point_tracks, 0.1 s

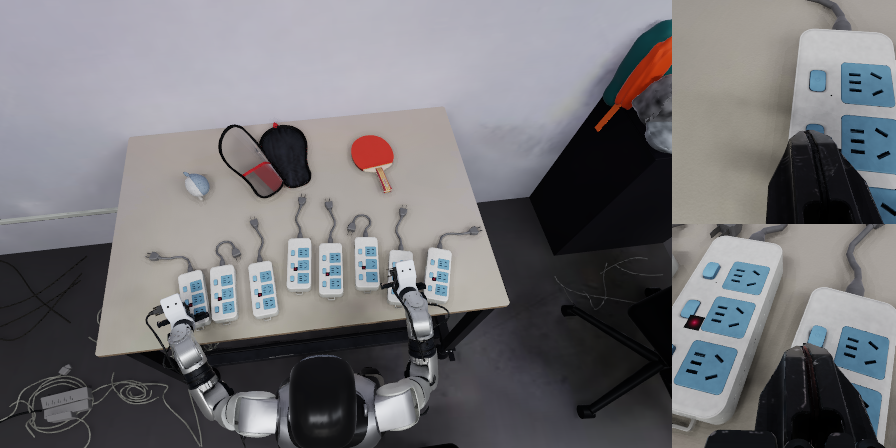R 170 136 1176, -18 -47 87, 98 -19 11, 0. L -429 227 1152, -34 -37 86, 91 -36 21, 0. Camera 1164, -1 -49 -87
0: (409.8, 297.6, 1.072)
1: (392.2, 272.2, 1.175)
2: (398.9, 270.8, 1.177)
10: (183.9, 330.4, 1.048)
11: (186.5, 303.6, 1.154)
12: (179.4, 306.5, 1.150)

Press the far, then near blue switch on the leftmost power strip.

0: (409.7, 297.6, 1.072)
1: (392.2, 272.2, 1.175)
2: (398.9, 270.8, 1.177)
10: (186.4, 341.9, 1.032)
11: (189.0, 312.7, 1.136)
12: (181.9, 315.7, 1.133)
